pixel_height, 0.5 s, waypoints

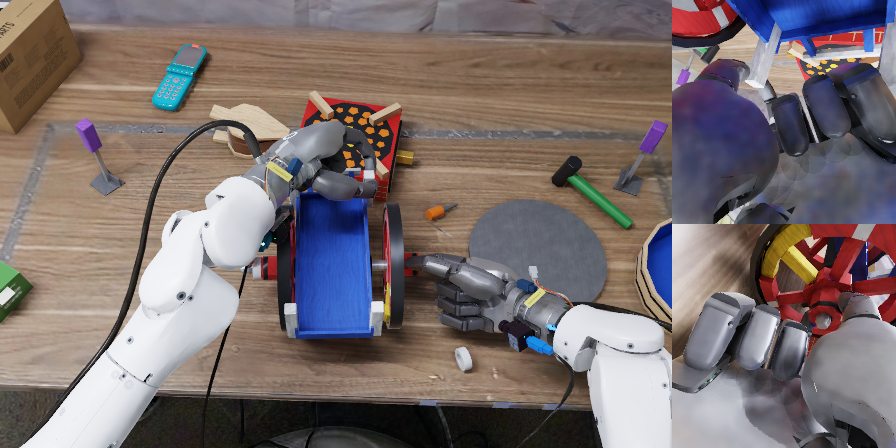R 109 761 449, -99 -1 16, -5 -91 -42, 28, tips -53 -141 238, -50 -180 238, -21 -141 139, -5 -146 136, 10 -155 126. L 58 694 548, 66 75 8, -15 2 99, 13, tips -42 152 224, -43 174 224, -19 147 133, 3 148 132, 18 156 121. Camera 848, 1 83 56, 100 -1 0

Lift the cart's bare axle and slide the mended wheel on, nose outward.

R397266089500499501472i500500500m500500500 L373177154500500500487t500500500i500500500m500500500r500500500
